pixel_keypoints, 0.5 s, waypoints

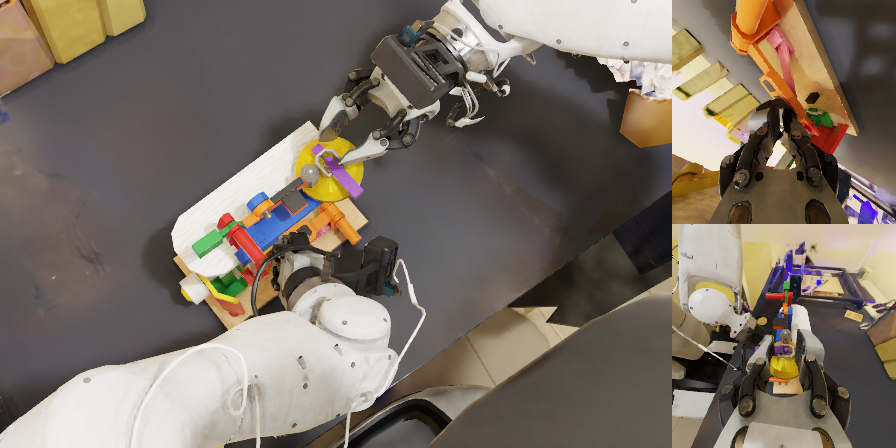R -1 -80 759, -77 64 3, -63 -77 15, 29. L -74 29 954, -35 -41 84, -14 91 39, 0. Camera 1001, 0 -27 -96

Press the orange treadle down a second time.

R588276500513409501486362500 L492648410458581421461559420
